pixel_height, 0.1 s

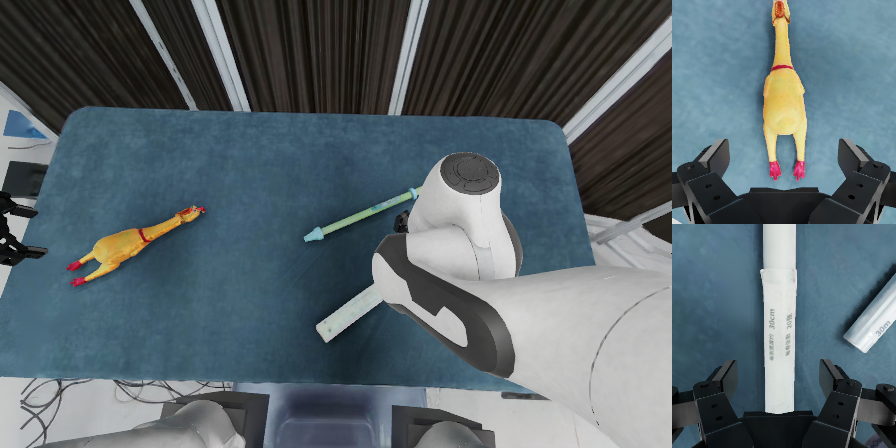R 156 705 221, 0 100 -1, 58 0 -81, 64. L -579 642 249, 30 94 16, 49 0 -87, 85. Camera 844, -1 92 38, 100 1 0

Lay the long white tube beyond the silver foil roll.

R413261107500500500501 L037233202500500500501
